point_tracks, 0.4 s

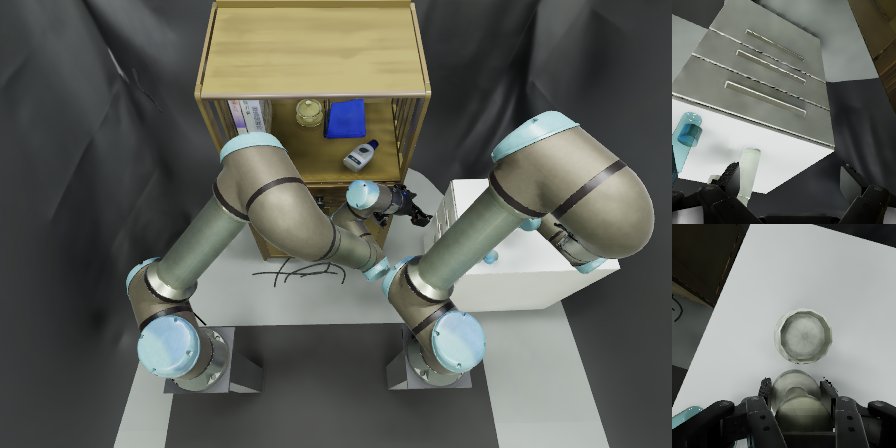R 572 -7 1209, -5 30 95, 95 -29 14, 45. L 272 -53 1180, 69 7 72, -42 -78 47, 87. Camera 1168, 0 -46 -89
0: (533.3, 209.4, 1.095)
1: (503.9, 224.8, 1.205)
2: (521.6, 219.0, 1.214)
10: (401.0, 203.0, 1.093)
11: (413.5, 194.6, 1.205)
12: (431.5, 220.2, 1.155)

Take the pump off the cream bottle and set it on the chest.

0: (523.2, 220.2, 1.157)
1: (500.9, 232.9, 1.268)
2: (506.9, 229.9, 1.273)
10: (371.7, 180.9, 1.059)
11: (378.1, 174.6, 1.182)
12: (400.8, 197.0, 1.139)
